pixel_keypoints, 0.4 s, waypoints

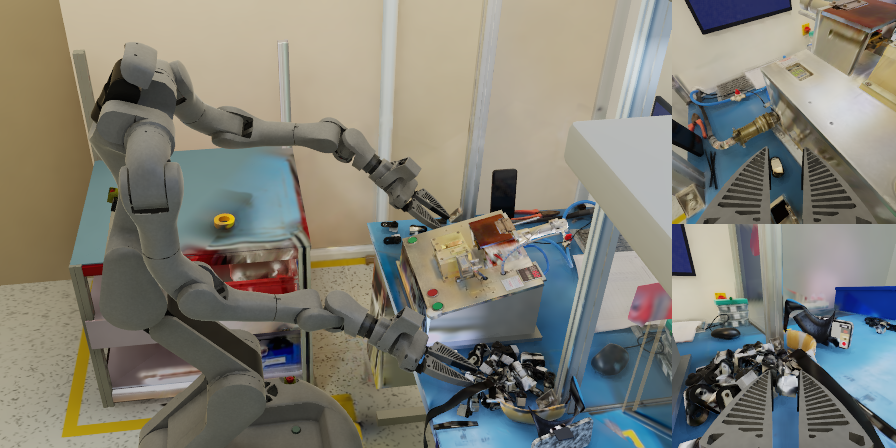R 301 345 1747, 90 43 -12, -36 54 -76, 34. L 294 -7 2141, 77 62 13, -42 64 -64, 42. Base. Camera 1324, 0 -83 -56

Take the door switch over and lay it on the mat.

R570648483618663496619673512 L562436489585494484601469476 B499500500
